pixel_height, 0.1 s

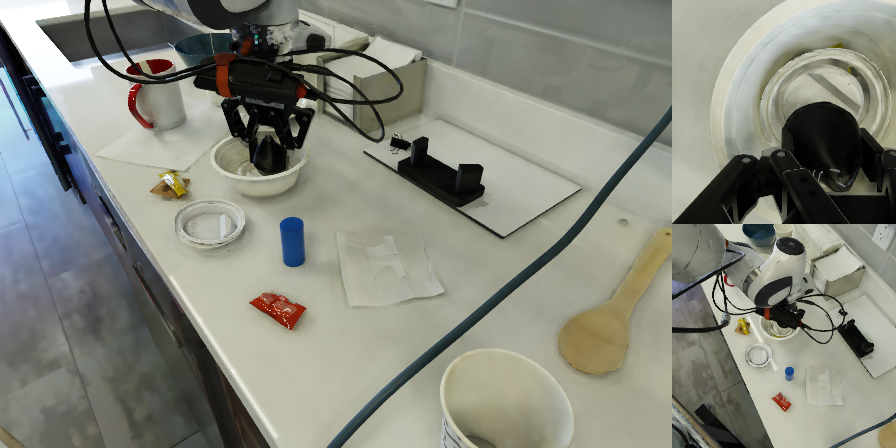R -109 374 631, -7 100 1, -97 -7 23, 50. Camera 406, 0 63 78, 100 1 0

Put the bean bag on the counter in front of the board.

R269158034500499500460
